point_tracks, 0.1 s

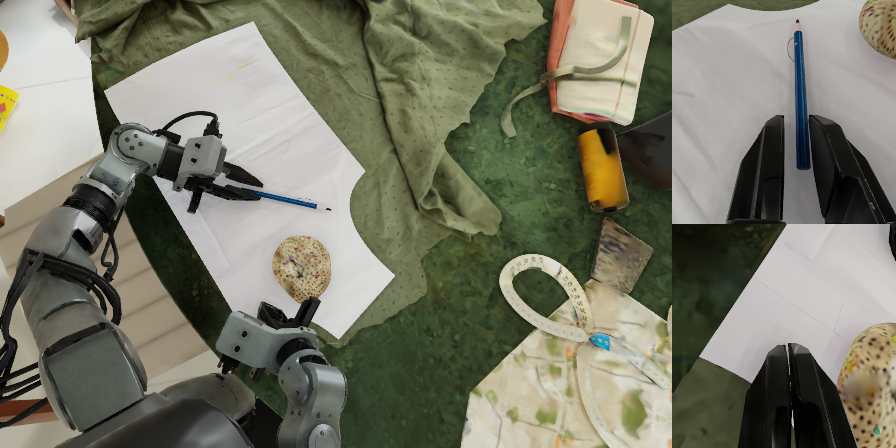R -93 113 800, -43 -40 81, 46 -87 -18, 0. L -115 -47 847, 88 31 35, -22 94 -27, 14. Camera 812, 0 -27 -96
0: (300.2, 362.3, 0.703)
1: (262.1, 315.5, 0.802)
2: (268.8, 302.8, 0.798)
10: (169.9, 161.5, 0.805)
11: (250.9, 201.9, 0.843)
12: (257.0, 179.8, 0.852)

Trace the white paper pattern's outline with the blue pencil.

0: (305.4, 366.4, 0.712)
1: (268.6, 322.4, 0.813)
2: (275.7, 309.9, 0.810)
10: (170.2, 161.6, 0.806)
11: (251.2, 201.7, 0.843)
12: (257.1, 180.4, 0.852)
